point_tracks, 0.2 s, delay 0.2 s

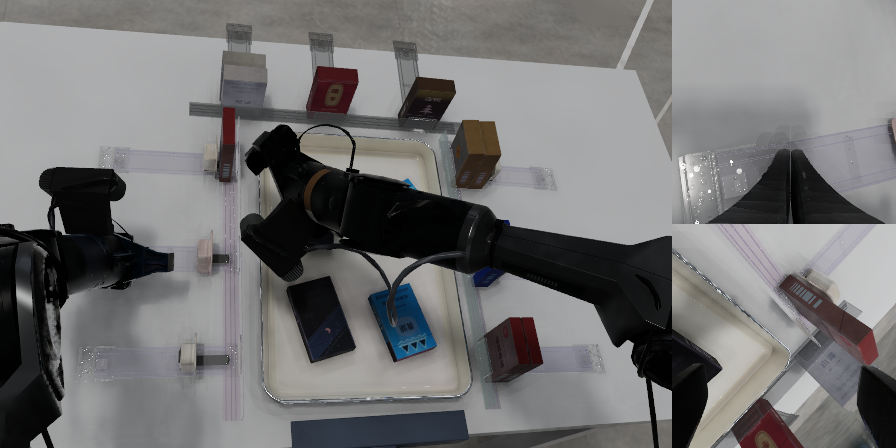R -68 -54 727, -47 -22 85, -58 -65 -49, 78. L -239 35 734, 9 -1 100, 99 4 -9, 0. Camera 719, 21 -45 -87
0: (325.4, 195.9, 0.625)
1: (303.6, 205.7, 0.751)
2: (250.8, 147.8, 0.703)
10: (81.8, 261.4, 0.614)
11: (140.9, 254.2, 0.733)
12: (124.5, 253.4, 0.735)

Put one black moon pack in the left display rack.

0: (325.9, 221.1, 0.629)
1: (329.5, 223.0, 0.758)
2: (260.2, 186.6, 0.724)
10: (81.5, 268.3, 0.617)
11: (139.6, 263.0, 0.735)
12: (123.2, 262.2, 0.737)
